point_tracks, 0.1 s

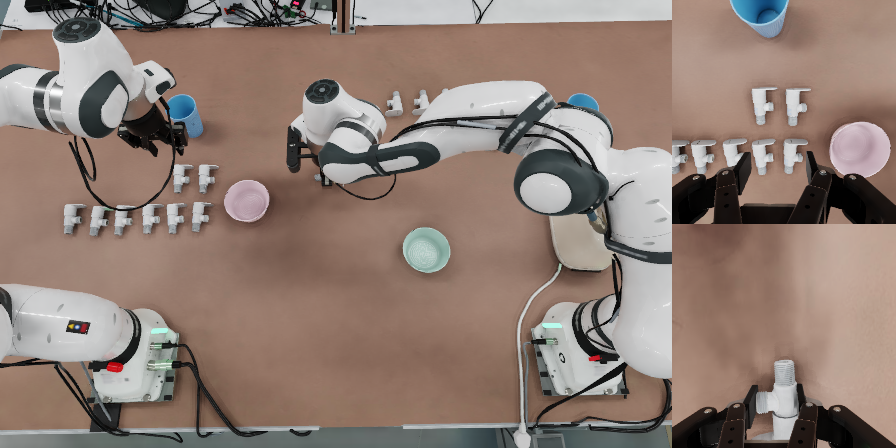R -25 -127 1122, 0 39 92, -3 -92 39, 41. L -392 -170 936, 1 35 94, 100 -3 1, 58. Camera 1025, -1 -35 -94
0: (326.0, 155.2, 1.011)
1: (327.4, 188.2, 1.110)
2: (327.0, 169.1, 1.133)
10: (144.8, 120.8, 0.823)
11: (184.8, 150.7, 0.936)
12: (151.3, 151.8, 0.936)

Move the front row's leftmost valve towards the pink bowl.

0: (324.2, 155.0, 1.011)
1: (325.8, 180.5, 1.119)
2: (325.7, 173.8, 1.127)
10: (144.9, 120.8, 0.824)
11: (184.8, 150.7, 0.936)
12: (151.4, 151.8, 0.936)
